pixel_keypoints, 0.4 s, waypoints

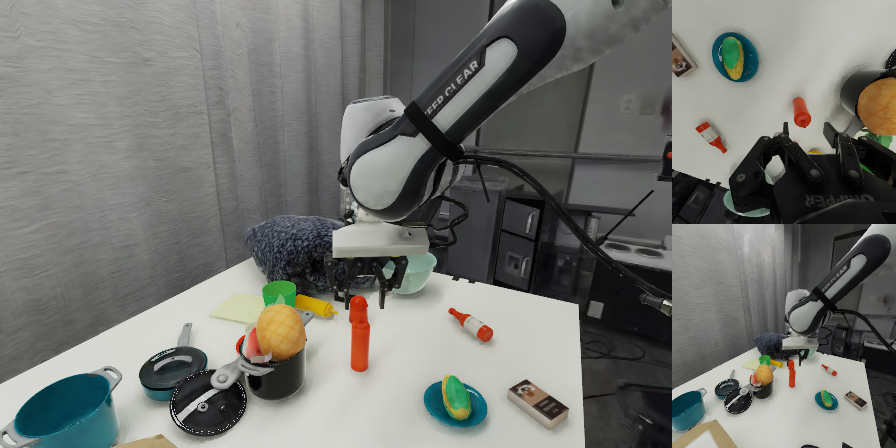R 50 141 652, 0 91 41, -100 2 -3, 58. Camera 487, -1 -95 -32

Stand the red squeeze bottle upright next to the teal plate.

R525577552546658548501660549
